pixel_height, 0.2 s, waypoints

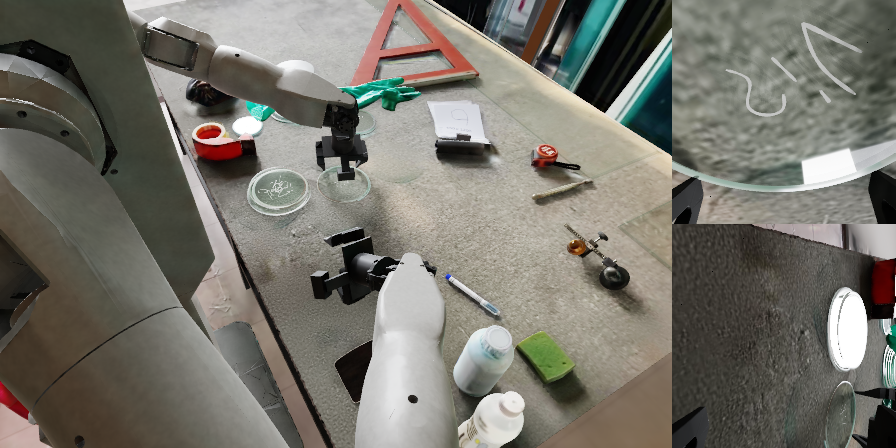R -2 691 498, -57 57 59, -17 -79 59, 89. L 14 789 895, -4 97 23, -99 -2 -12, 89. Camera 804, 0 76 65, 100 0 0

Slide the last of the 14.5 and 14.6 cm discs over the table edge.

R334262112499500500501 L345172018500518500501
